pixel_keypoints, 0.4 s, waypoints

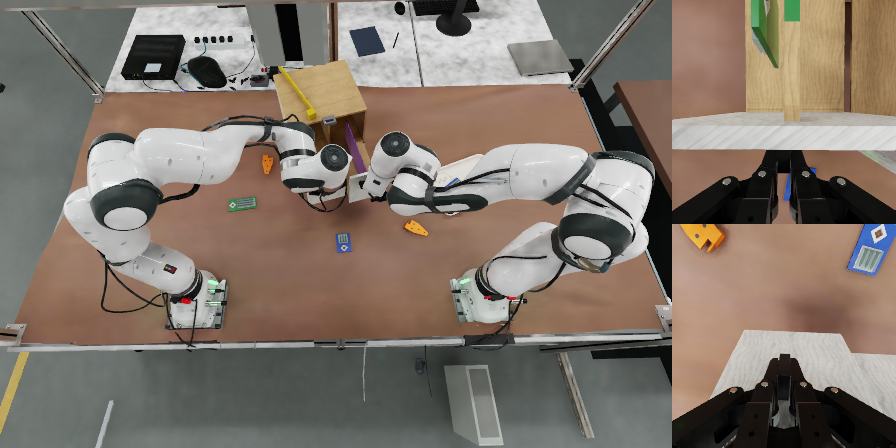R 136 -132 1125, -3 18 98, -95 31 -9, 12. L -36 -112 1123, -9 14 99, 96 -26 12, 11. Camera 1192, -2 -41 -91

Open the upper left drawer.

R547435492542449492537451493 L494450483495463484490465485
